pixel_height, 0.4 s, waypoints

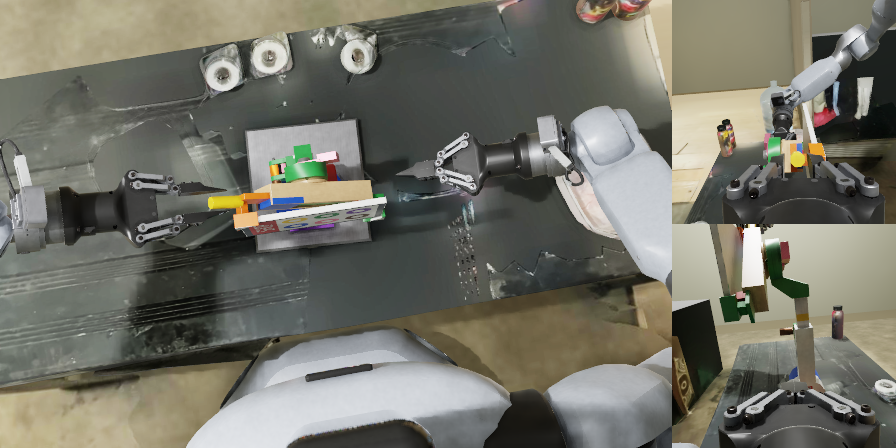R 98 1268 282, -97 24 -10, -9 6 99, 0. L -146 1063 202, 94 31 15, 15 4 -99, 25. Camera 1500, 0 99 16, 100 0 0

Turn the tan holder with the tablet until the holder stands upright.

R370175152496503498500 L219201437500500500499
